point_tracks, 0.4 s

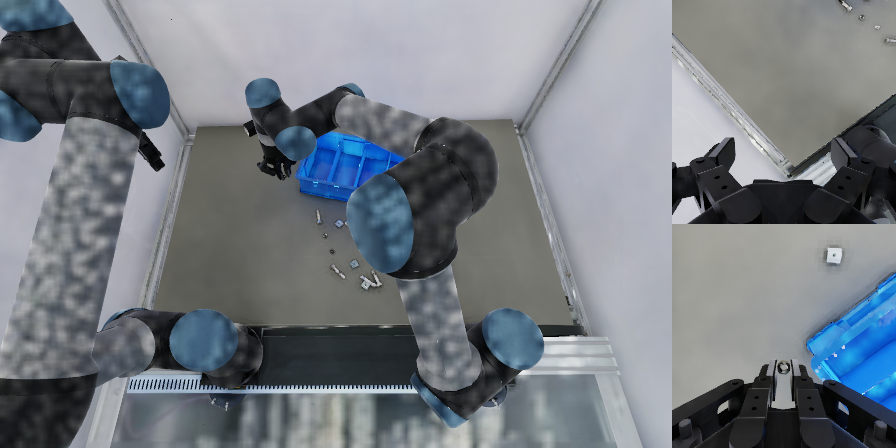R -148 -146 1044, 4 48 88, 82 -52 25, 13. L -376 -136 720, 5 47 88, 77 55 -34, 85. Camera 967, -4 -48 -88
0: (276.2, 144.5, 0.939)
1: (279.0, 175.6, 1.040)
2: (288.7, 170.1, 1.048)
10: (108.1, 108.9, 0.615)
11: (160.8, 167.9, 0.702)
12: (129.3, 142.2, 0.738)

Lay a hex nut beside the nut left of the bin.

0: (275.6, 140.6, 1.005)
1: (280.0, 169.2, 1.108)
2: (285.7, 166.0, 1.113)
10: (108.1, 108.7, 0.614)
11: (160.7, 167.8, 0.702)
12: (129.3, 142.1, 0.738)
